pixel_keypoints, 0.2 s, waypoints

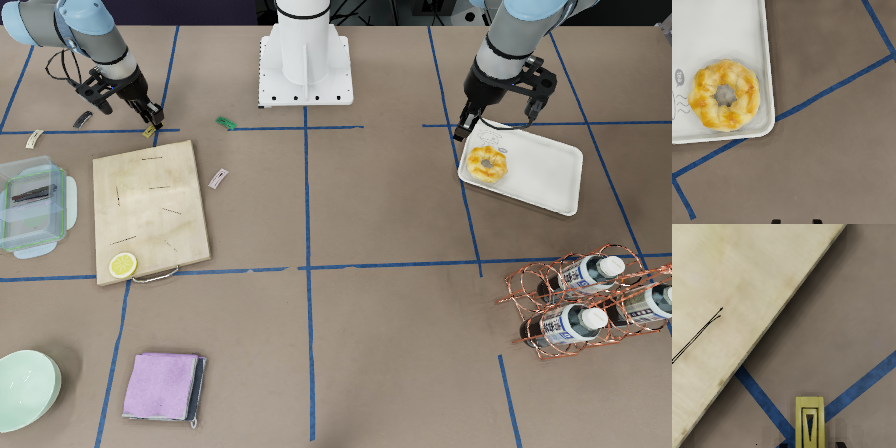R -482 -269 962, -4 41 91, -82 -54 21, 35. L 261 -193 762, -3 41 91, -45 81 -38, 24. Camera 810, 4 -41 -91

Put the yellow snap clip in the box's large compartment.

R298299503324355504313342502 L648298500621375498628349501
